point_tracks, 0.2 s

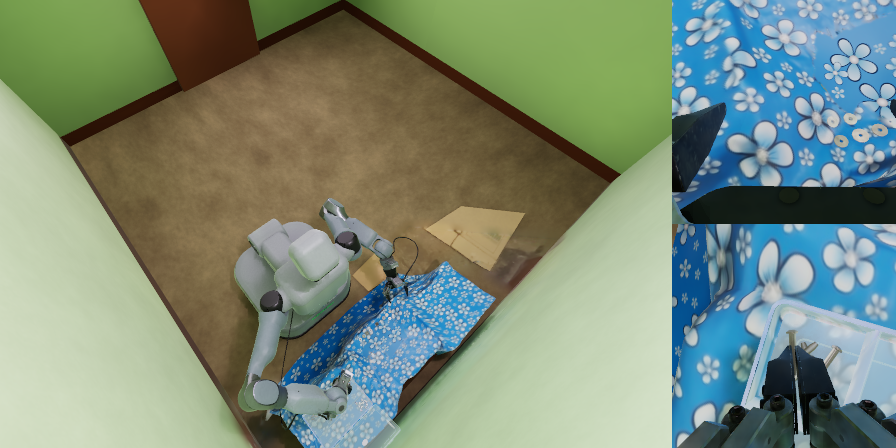R 44 766 1631, 16 18 97, 88 41 -22, 3. L 337 406 1772, 31 94 16, -91 34 -23, 101. Camera 1860, 0 -48 -88
0: (341.4, 387.4, 1.514)
1: (342.9, 378.9, 1.633)
2: (347.1, 381.4, 1.628)
10: (392.9, 279.7, 1.752)
11: (389.3, 304.7, 1.758)
12: (409.0, 295.7, 1.786)

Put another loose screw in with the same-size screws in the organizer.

0: (341.4, 387.4, 1.515)
1: (341.5, 378.2, 1.636)
2: (348.4, 382.2, 1.627)
